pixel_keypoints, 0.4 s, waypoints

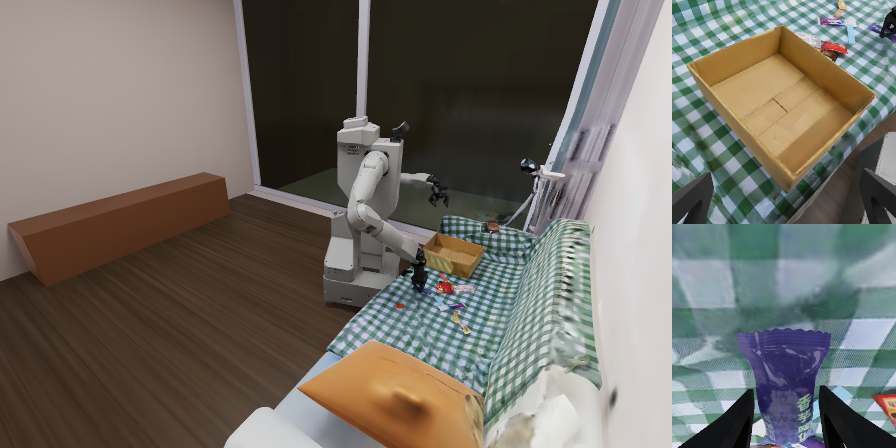R 479 366 1776, 18 93 31, 57 -35 74, 40. L 735 -127 2201, 10 86 -49, -98 0 -21, 89. Base. Camera 1154, 0 -90 -43

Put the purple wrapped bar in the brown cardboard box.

R587552494587584496590579489 L600452500597473500612473500 B500500500
